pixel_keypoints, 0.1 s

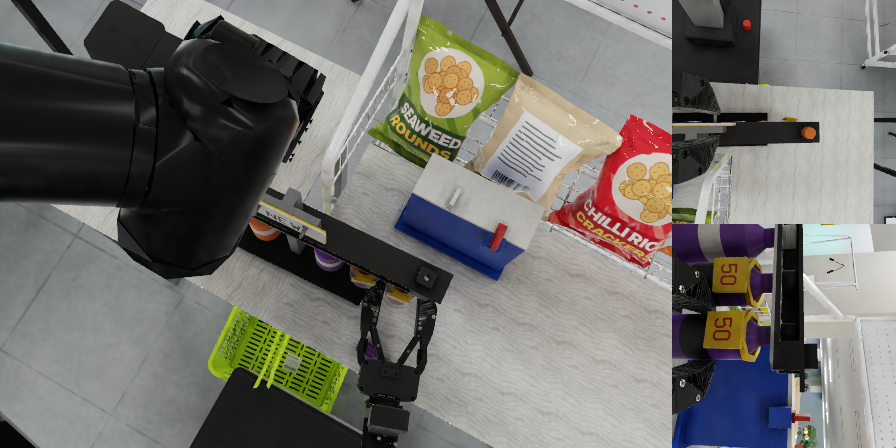R 96 82 894, 18 -94 28, 98 18 -5, 46. L -110 -58 667, -22 15 96, 45 -86 24, 24. Camera 975, 0 -26 -96

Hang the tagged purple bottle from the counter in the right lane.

R553723497539589497592605496 L407372500410392501387448499
